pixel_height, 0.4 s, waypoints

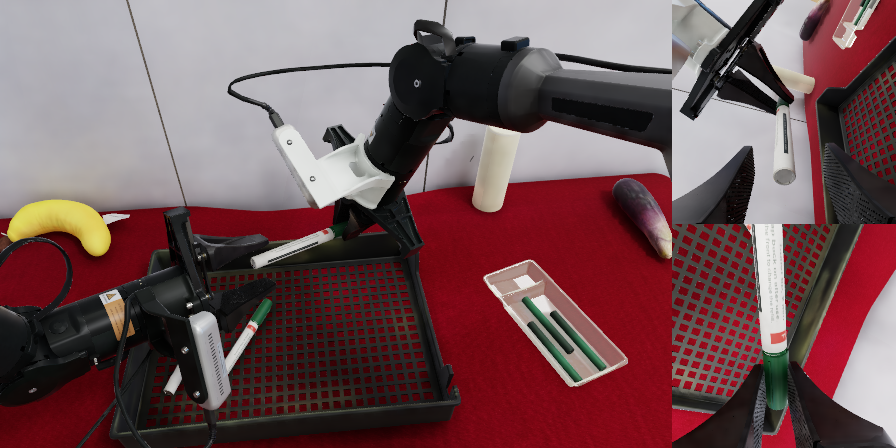R 3 411 434, -34 92 20, -49 -35 80, 13. L -92 402 365, 80 16 59, 9 92 -37, 44. Camera 570, -2 69 73, 100 3 0

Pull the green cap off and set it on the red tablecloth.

R348225159500500500487 L270258167501499501499
